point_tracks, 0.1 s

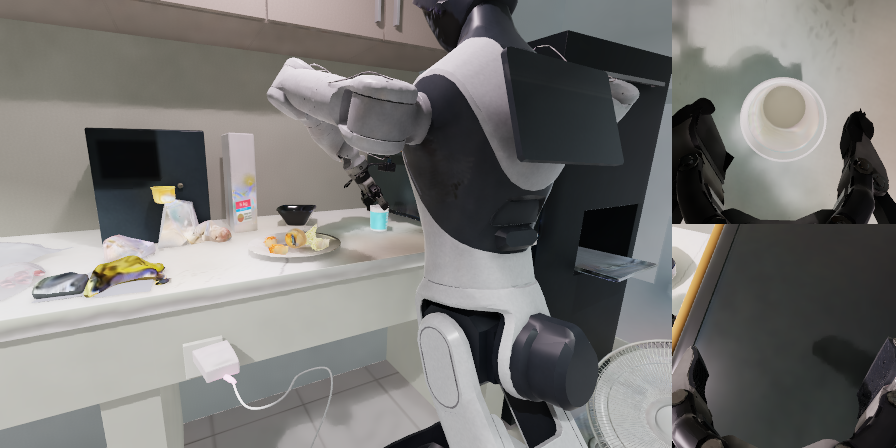R 415 -408 1232, -53 43 73, 77 -14 63, 120. L 152 -65 1155, 52 77 37, 34 22 -92, 91. Camera 279, 0 -98 -22
0: (472.9, 92.5, 1.144)
1: (435.6, 114.2, 1.188)
2: (456.3, 116.9, 1.276)
10: (362.5, 177.5, 1.110)
11: (386.7, 208.2, 1.104)
12: (372.3, 202.9, 1.206)

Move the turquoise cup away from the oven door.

10: (366.1, 183.3, 1.118)
11: (390.0, 213.5, 1.114)
12: (376.0, 208.3, 1.211)
